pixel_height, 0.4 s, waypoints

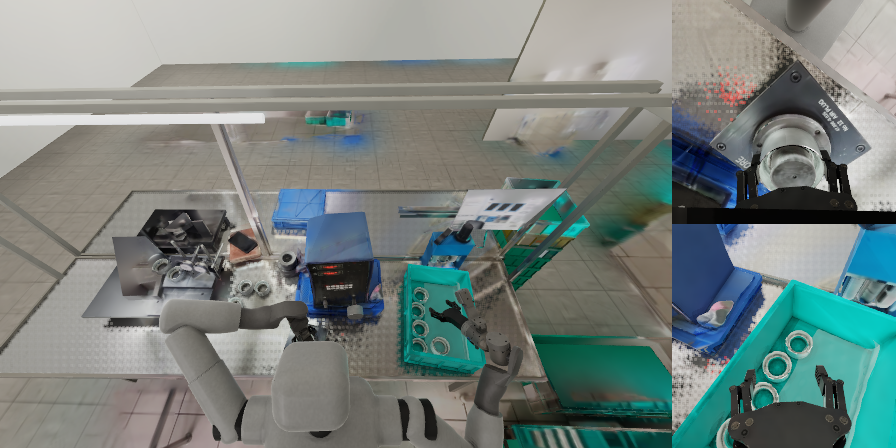R 384 967 411, -31 57 76, 93 0 38, 72. L -149 1060 317, 1 100 0, -80 1 -60, 70. Camera 1168, -2 75 66, 100 2 0

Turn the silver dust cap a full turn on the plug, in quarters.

L304341108500597501488
